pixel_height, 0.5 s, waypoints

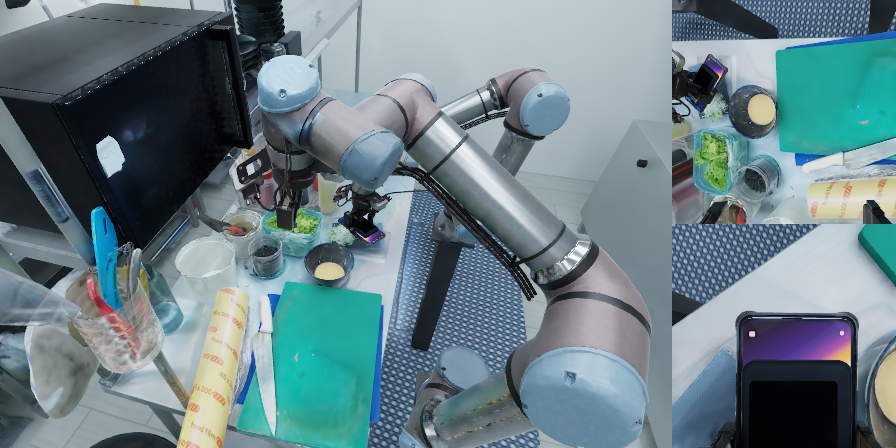R 88 888 948, 0 100 0, -76 0 -64, 77. L -77 466 560, -7 93 36, -20 34 -92, 88. Camera 1023, 0 68 74, 100 0 0

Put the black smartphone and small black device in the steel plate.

R372192132500533500485 L302225484501500497458
